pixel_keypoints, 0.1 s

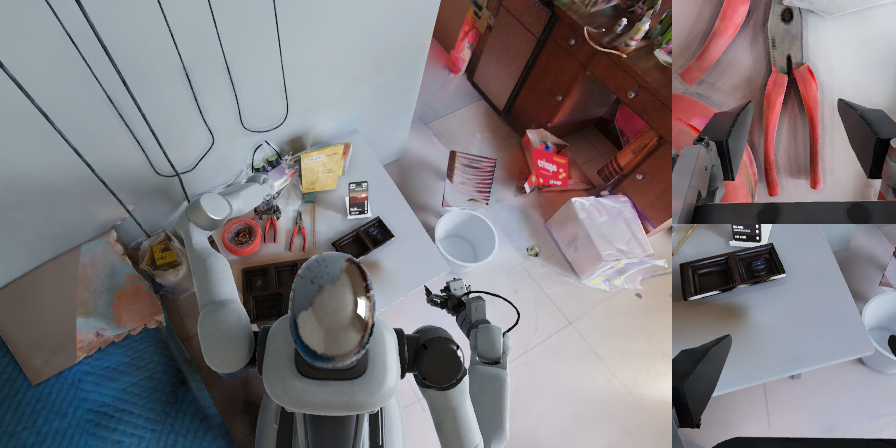R 329 186 1305, -21 -40 89, 97 -21 14, 98. L -263 -19 1640, -1 35 94, 100 -1 1, 58. Camera 1485, 1 -47 -88

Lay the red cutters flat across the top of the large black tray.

L430479508444496508427496508
